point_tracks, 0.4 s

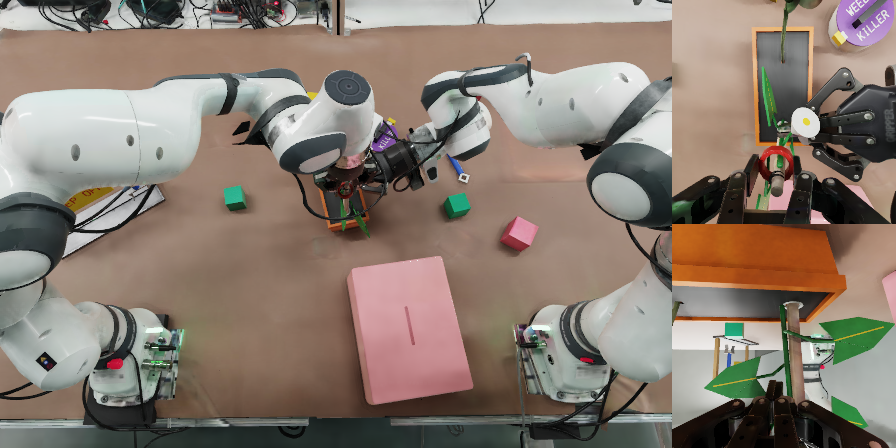R 30 -91 967, -88 45 17, 38 87 -32, 0. L 22 -79 915, 1 35 94, 98 -21 7, 36. Camera 1045, 0 -34 -94
0: (392.7, 163.0, 0.947)
1: (346.6, 183.0, 0.971)
2: (349.8, 189.9, 0.964)
10: (346.5, 164.2, 0.802)
11: (357.5, 187.3, 0.917)
12: (333.6, 192.3, 0.913)

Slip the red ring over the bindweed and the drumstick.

0: (392.6, 163.1, 0.947)
1: (346.5, 183.1, 0.970)
2: (349.8, 190.0, 0.964)
10: (347.2, 167.1, 0.812)
11: (360.5, 188.7, 0.927)
12: (331.1, 195.0, 0.922)
